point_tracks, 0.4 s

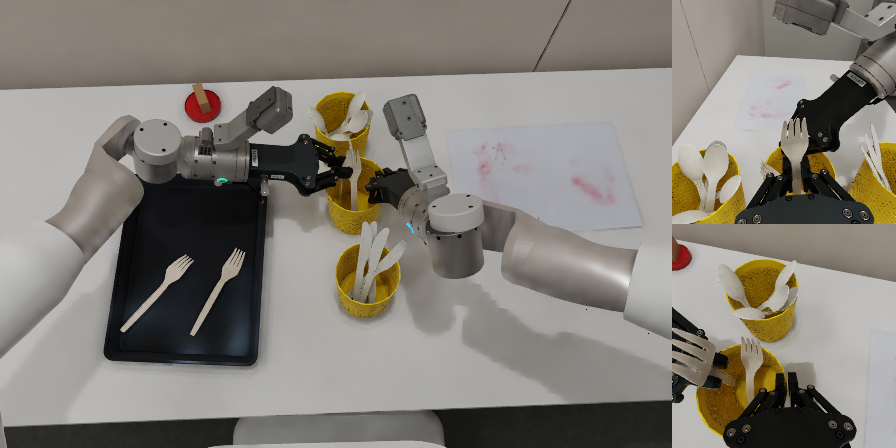R 71 -73 838, -25 -34 91, 94 -31 14, 5. L 13 -81 792, 96 4 27, 9 88 -46, 10. Camera 852, 0 -38 -93
0: (413.0, 199.0, 0.729)
1: (375.6, 177.9, 0.836)
2: (390.9, 172.9, 0.840)
10: (261.2, 161.6, 0.760)
11: (346.1, 176.3, 0.786)
12: (344.0, 158.8, 0.799)

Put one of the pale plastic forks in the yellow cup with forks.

0: (413.0, 199.1, 0.729)
1: (377.0, 177.4, 0.837)
2: (389.3, 173.4, 0.839)
10: (262.2, 168.7, 0.775)
11: (345.0, 180.4, 0.803)
12: (343.7, 168.8, 0.812)
